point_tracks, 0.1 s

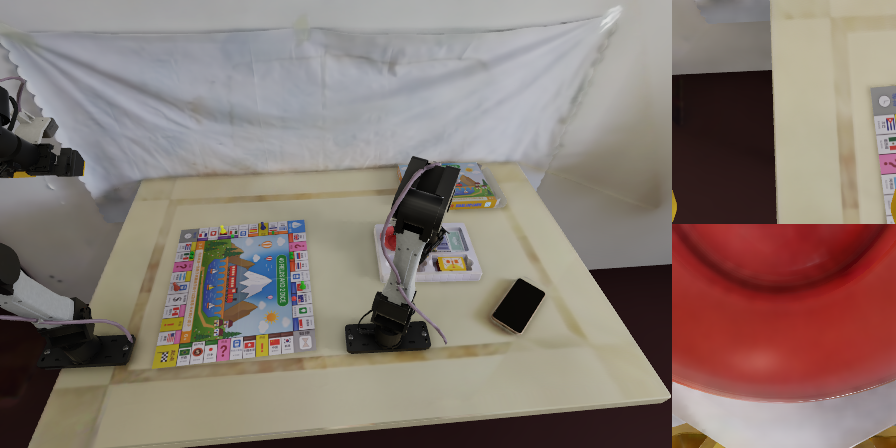R 243 92 1092, 0 71 71, 66 -53 53, 39. L -630 -117 854, -3 22 97, 100 -3 4, 94. Camera 863, 1 -70 -72
0: (428.6, 226.7, 1.007)
1: (415.6, 262.2, 1.076)
2: (426.8, 250.4, 1.107)
10: (11.3, 149.4, 0.737)
11: (80.2, 171.0, 0.857)
12: (27.7, 172.0, 0.852)

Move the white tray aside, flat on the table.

0: (428.7, 226.8, 1.007)
1: (416.0, 261.9, 1.077)
2: (426.6, 250.8, 1.106)
10: (11.3, 149.3, 0.737)
11: (80.2, 170.9, 0.857)
12: (27.7, 171.9, 0.852)
